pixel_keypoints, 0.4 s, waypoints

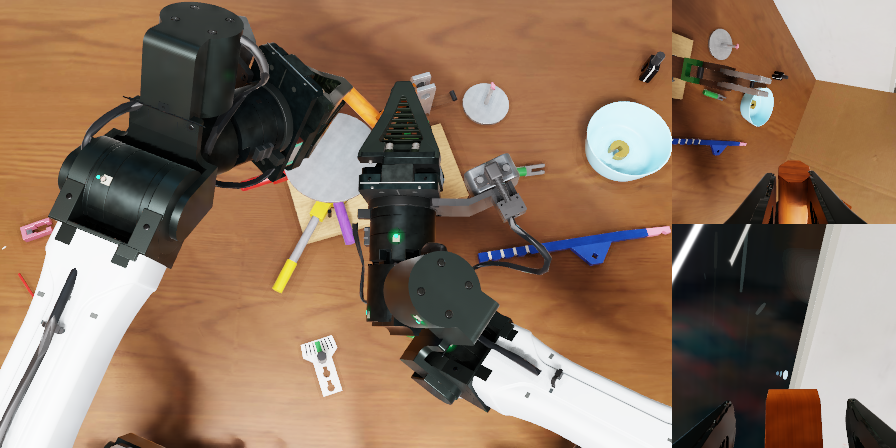R 62 -106 597, 4 -98 17, 20 18 96, 49. L 1 -120 606, 65 -36 67, 38 -61 -69, 14. Camera 898, 0 -33 -94

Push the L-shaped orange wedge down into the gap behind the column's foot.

R571568489570349488580388495 L429320465523256486510276471
